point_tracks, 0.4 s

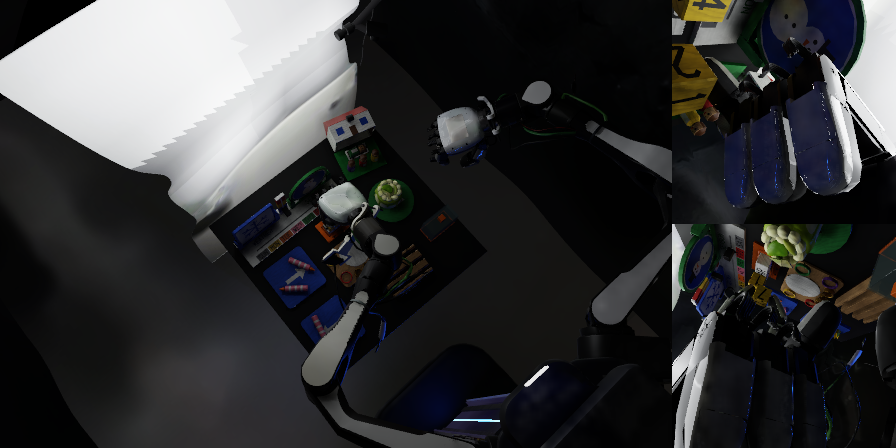R 270 -140 1322, -3 81 58, 100 5 -2, 22, tips 40 96 67, 43 47 72, 23 74 5, 38 72 -9, 49 71 -26. L 29 -17 1376, 34 -6 94, -63 -76 18, 25, tips 34 -97 74, 34 -45 76, 17 -76 7, 31 -76 -4, 42 -79 -24. Camera 1392, 0 -28 -96
0: (462.7, 113.7, 1.252)
1: (445.3, 162.0, 1.323)
2: (464.0, 162.8, 1.322)
3: (0.040, 0.096, 0.067)
4: (0.043, 0.047, 0.072)
5: (0.023, 0.074, 0.005)
6: (0.038, 0.072, -0.009)
7: (0.049, 0.071, -0.026)
10: (330.5, 219.5, 1.263)
11: (342.2, 209.8, 1.380)
12: (354.1, 224.2, 1.372)
13: (0.034, -0.097, 0.074)
14: (0.034, -0.045, 0.076)
15: (0.017, -0.076, 0.007)
16: (0.031, -0.076, -0.004)
17: (0.042, -0.079, -0.024)

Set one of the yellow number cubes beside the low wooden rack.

0: (462.7, 113.8, 1.252)
1: (444.0, 161.9, 1.323)
2: (465.3, 162.8, 1.322)
3: (0.041, 0.095, 0.067)
4: (0.043, 0.048, 0.072)
10: (340.2, 243.9, 1.246)
11: (353.4, 233.6, 1.361)
12: (361.6, 243.7, 1.356)
